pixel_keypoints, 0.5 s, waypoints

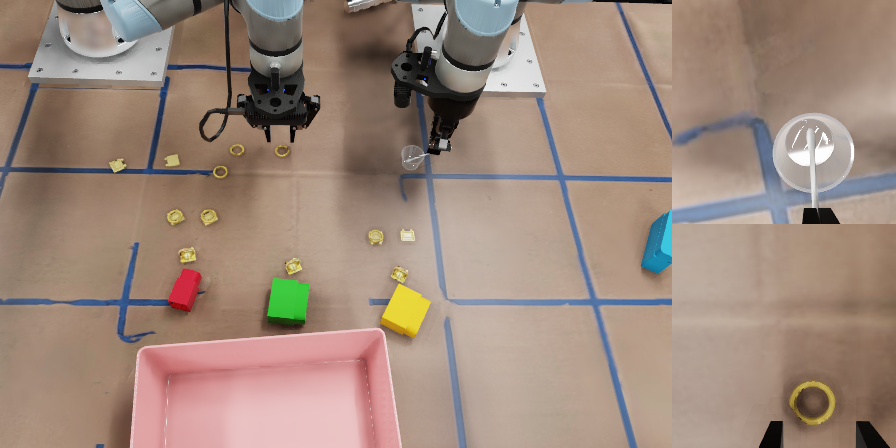R -97 -157 966, -5 49 87, -100 0 -6, 35. L 169 -130 948, -6 50 87, 16 -85 50, 2. Camera 804, 6 -49 -87

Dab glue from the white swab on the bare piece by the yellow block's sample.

R443295500463367500428367500 L619293465602364468601375470
